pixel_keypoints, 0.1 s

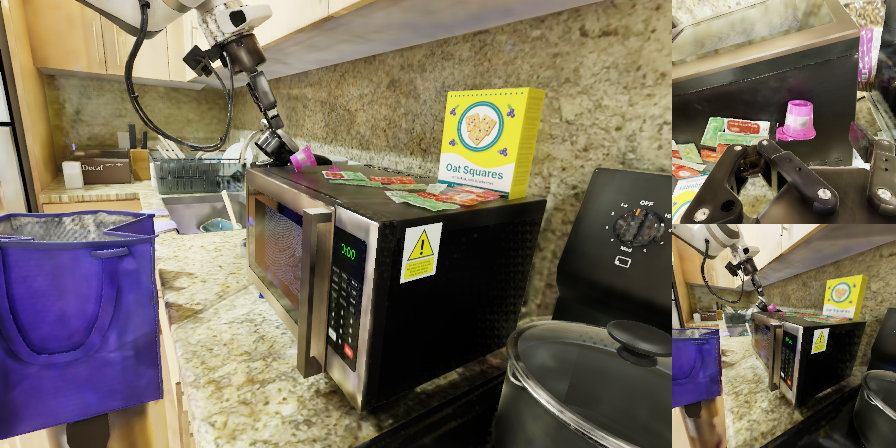R -122 -199 699, 38 84 38, -26 -29 92, 73. Camera 391, 7 -96 -28

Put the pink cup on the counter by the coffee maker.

R417268504447357505443356498
